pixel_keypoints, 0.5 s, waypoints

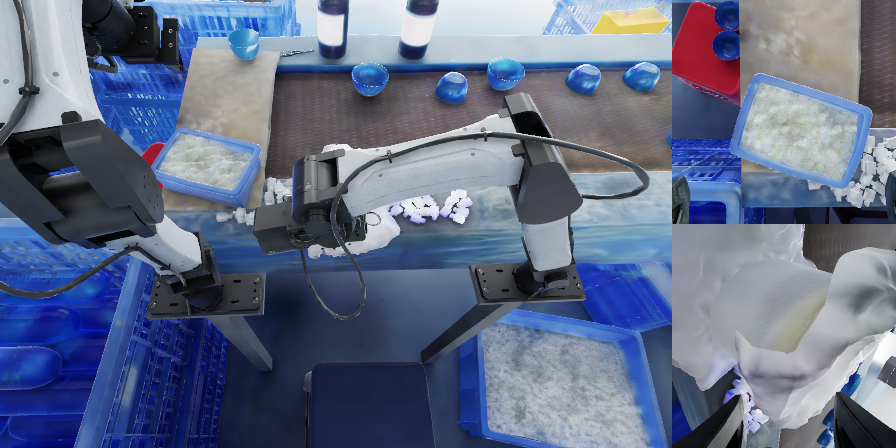R 23 -41 646, 16 -24 96, -12 -97 -22, 46. L -296 -248 561, -6 7 100, 100 -4 6, 98. Camera 677, 3 -50 -86

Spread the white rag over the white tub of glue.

R535512370523513400527448391 L265187500350261500269262500
